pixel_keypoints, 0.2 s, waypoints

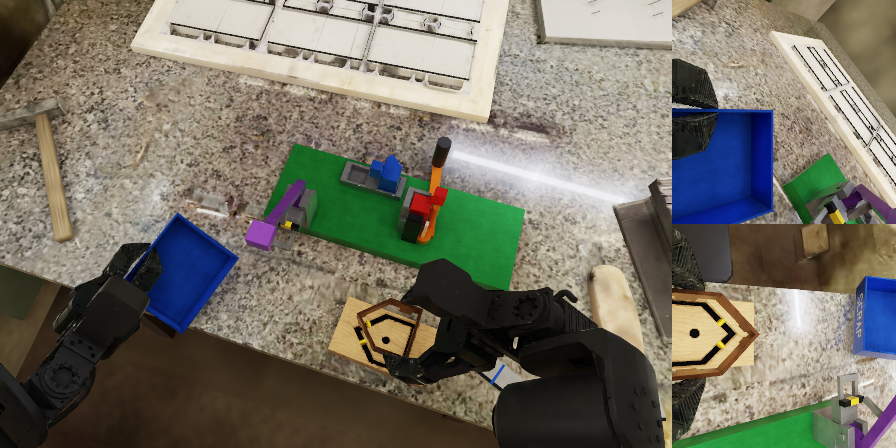R 78 145 714, -55 16 82, 35 -85 40, 74. L -270 40 740, 12 -55 82, 74 60 30, 3. Camera 796, 0 -43 -90

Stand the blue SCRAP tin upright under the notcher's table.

R621657500551683512562631488 L297629498342555503331546508
